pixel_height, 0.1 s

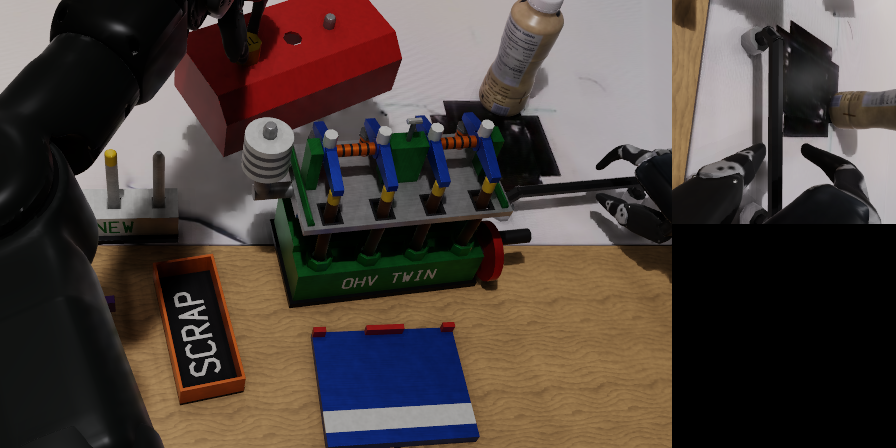R 425 696 640, -48 67 57, -17 -71 68, 27, tips -1 92 171, -1 139 178, -14 100 120, -32 100 119, -50 103 119. L 4 554 636, 17 98 5, 19 -8 98, 25, tips -1 99 164, -4 142 174, 7 102 116, 26 106 115, 44 111 111. Camera 759, 13 78 61, 99 -16 0

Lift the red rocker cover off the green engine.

R601181063500500500505t500500500i500500500 L240076163496492500475t500500500i500500500
